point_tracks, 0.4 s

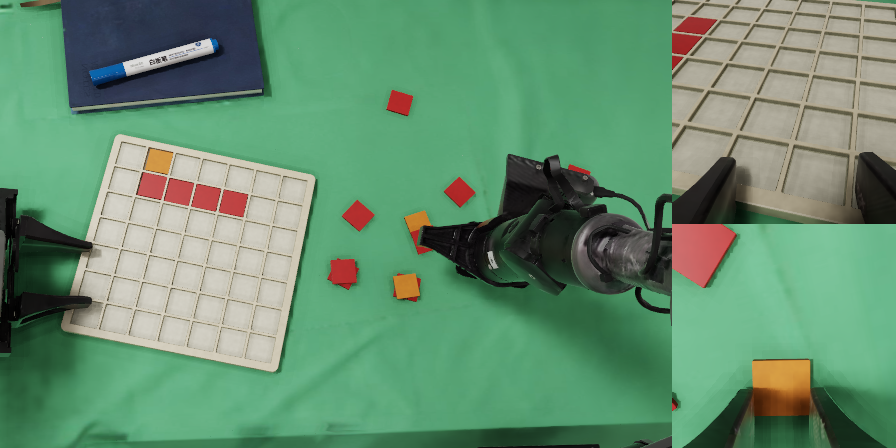R 158 35 911, -7 9 99, 97 23 5, 23. L -258 50 852, 89 8 45, 8 94 -32, 50. Camera 865, 11 -31 -94
0: (514.4, 250.1, 0.791)
1: (463.9, 252.3, 0.910)
2: (503.1, 261.5, 0.911)
10: (-53.1, 267.7, 0.798)
11: (77.6, 308.2, 0.841)
12: (78.8, 241.0, 0.863)

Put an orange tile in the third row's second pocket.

0: (507.3, 243.3, 0.772)
1: (461.7, 248.3, 0.891)
2: (491.9, 255.4, 0.892)
10: (-56.1, 271.0, 0.811)
11: (69.6, 313.6, 0.864)
12: (70.6, 247.6, 0.887)
